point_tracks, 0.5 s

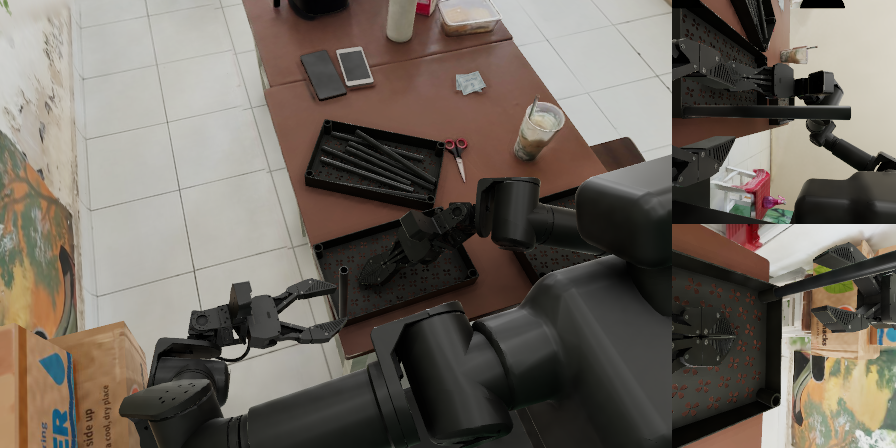R 65 118 1050, -71 55 44, -34 -82 47, 0. L 2 154 925, 93 -15 33, 30 82 -48, 62. Camera 987, 0 -50 -86
0: (409.9, 249.5, 0.997)
1: (368.2, 282.8, 1.045)
2: (364.7, 274.7, 1.055)
10: (275.5, 319.2, 0.885)
11: (344.0, 325.6, 0.905)
12: (330.8, 286.6, 0.945)

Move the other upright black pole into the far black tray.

0: (410.6, 250.6, 1.001)
1: (369.5, 284.0, 1.050)
2: (366.1, 275.9, 1.060)
10: (281.5, 316.7, 0.889)
11: (344.4, 307.9, 0.924)
12: (341.1, 298.4, 0.934)
